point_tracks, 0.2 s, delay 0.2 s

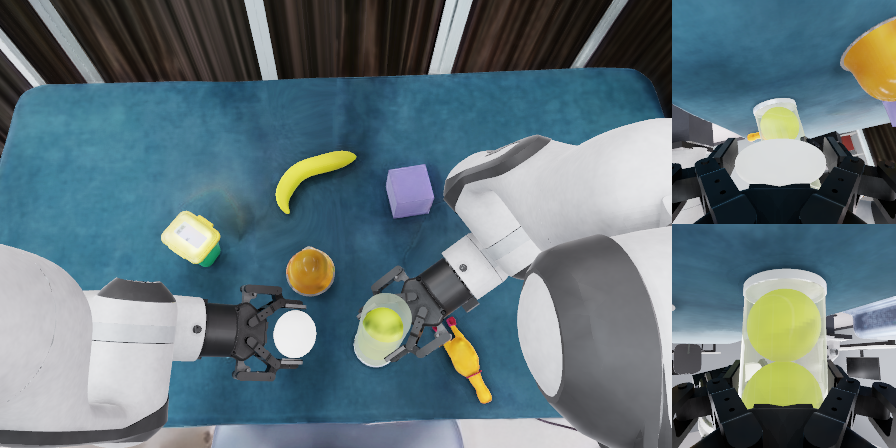R 66 175 773, -79 60 13, 53 77 -36, 68. L -61 172 766, 86 15 48, 5 -98 21, 74. Camera 857, -2 -40 -92
0: (440.0, 290.1, 0.757)
1: (362.6, 311.4, 0.789)
2: (394.0, 358.9, 0.757)
10: (222.0, 330.2, 0.708)
11: (298.9, 303.5, 0.776)
12: (294.6, 365.3, 0.756)

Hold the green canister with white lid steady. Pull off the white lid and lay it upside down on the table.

0: (440.1, 290.6, 0.762)
1: (370.0, 322.1, 0.786)
2: (387.2, 348.3, 0.768)
10: (231.4, 334.2, 0.759)
11: (298.3, 322.8, 0.834)
12: (298.8, 355.6, 0.813)
